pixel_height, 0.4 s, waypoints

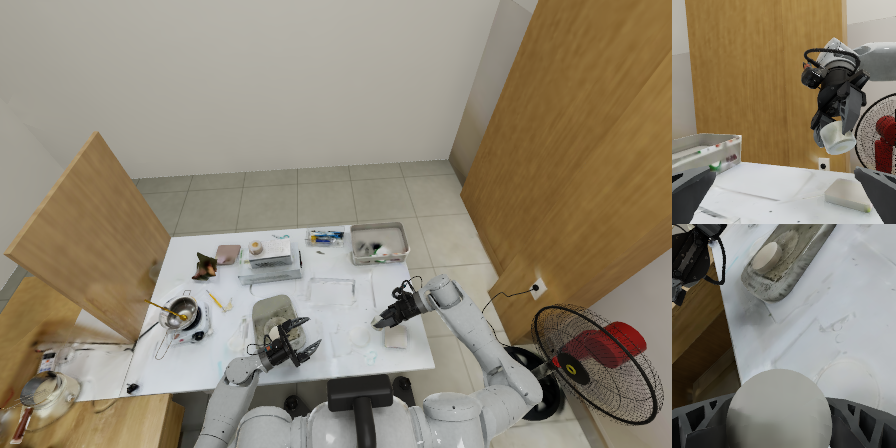R 137 1069 443, -83 54 -17, 27 64 72, 46. L -95 1043 406, 87 -10 49, 49 6 -87, 79. Camera 1201, -1 76 65, 100 1 0

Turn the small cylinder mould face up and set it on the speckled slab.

R366320154460521530454 L318330156506508496500
